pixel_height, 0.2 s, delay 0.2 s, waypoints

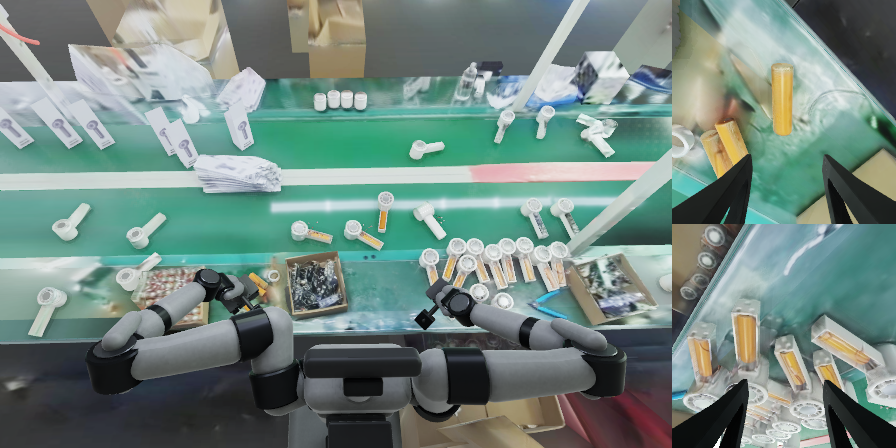R 340 1078 366, 28 93 24, -66 1 75, 49. L -273 1090 359, 0 100 -1, -72 -1 -69, 46. Camera 1196, 0 86 51, 100 -1 0

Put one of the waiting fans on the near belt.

R454301118501505498502 L244303107500500500499
